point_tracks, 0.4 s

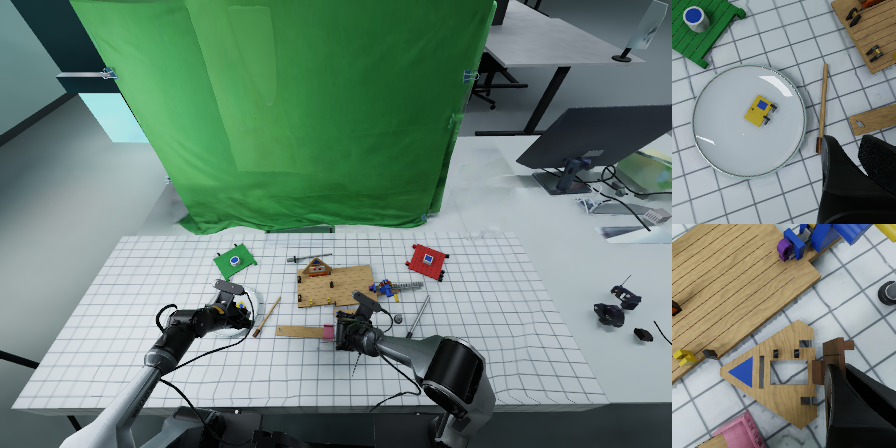R 85 307 845, 26 24 94, 85 41 -34, 4. L -268 257 787, 19 23 96, 94 24 -24, 23. Camera 899, -1 -65 -76
0: (356.0, 328.2, 0.733)
1: (360.2, 321.5, 0.849)
2: (367.1, 325.6, 0.841)
10: (217.8, 317.7, 0.672)
11: (249.3, 315.9, 0.782)
12: (236.4, 311.2, 0.792)

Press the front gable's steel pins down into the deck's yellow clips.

0: (356.4, 329.5, 0.734)
1: (362.0, 323.3, 0.849)
2: (367.7, 326.7, 0.842)
10: (217.8, 317.7, 0.672)
11: (249.3, 315.9, 0.782)
12: (236.4, 311.1, 0.792)
